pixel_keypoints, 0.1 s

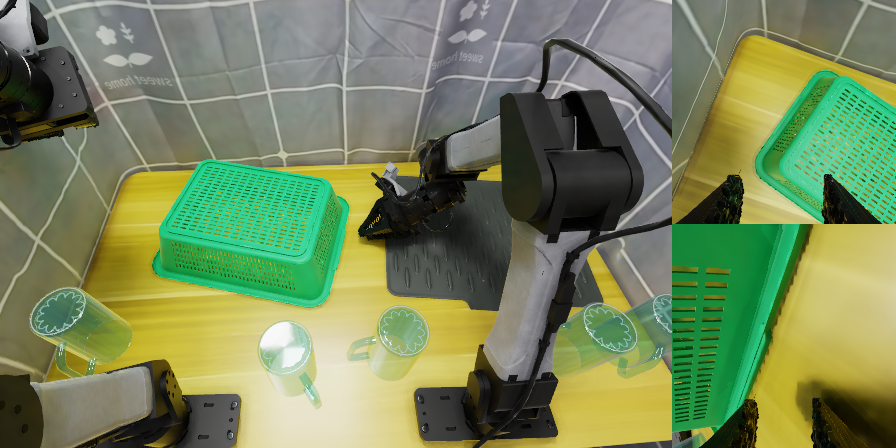R 64 17 693, -78 46 43, 59 30 75, 28. L -313 -122 411, -19 2 98, 92 -33 18, 40. Camera 592, 2 -59 -81

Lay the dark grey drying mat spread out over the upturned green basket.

R596448433528480415543501432 L181255535282318525228339528
